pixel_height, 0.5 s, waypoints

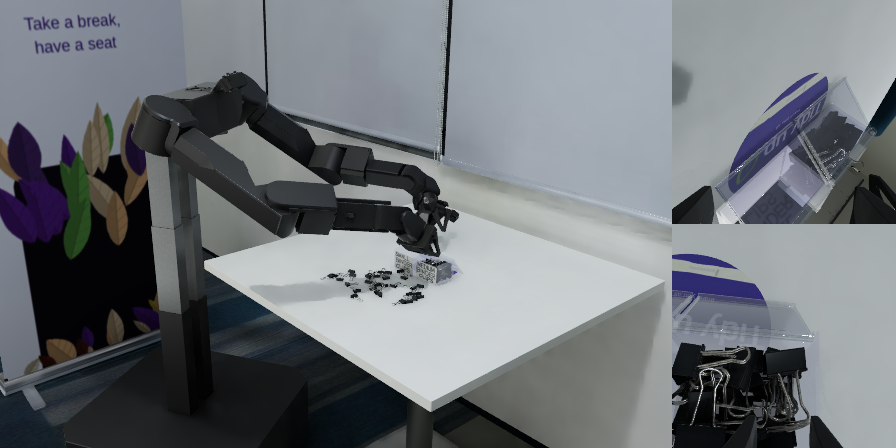R 257 715 1739, 61 70 37, 64 -17 -75, 22. L 293 744 1950, 13 56 -82, 50 -75 -44, 60. Camera 802, 0 34 94, 100 0 0

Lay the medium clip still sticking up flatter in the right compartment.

R434255084508501499501 L436234058500500500501
